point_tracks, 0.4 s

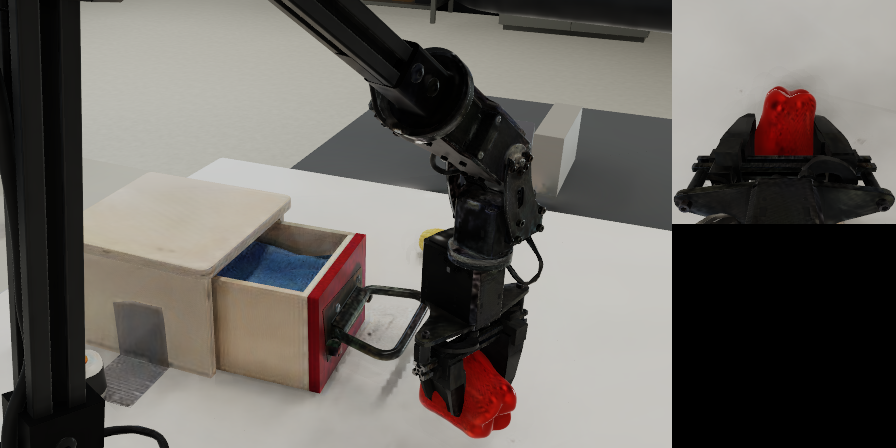R 90 103 522, 0 89 45, -77 29 -57, 45. Camera 399, 0 -90 -45
0: (484.8, 216.8, 0.469)
1: (501.6, 359.4, 0.541)
2: (436.4, 398.0, 0.504)

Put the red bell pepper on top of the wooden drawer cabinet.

0: (482.2, 199.4, 0.465)
1: (491.9, 349.4, 0.533)
2: (440.9, 378.3, 0.505)
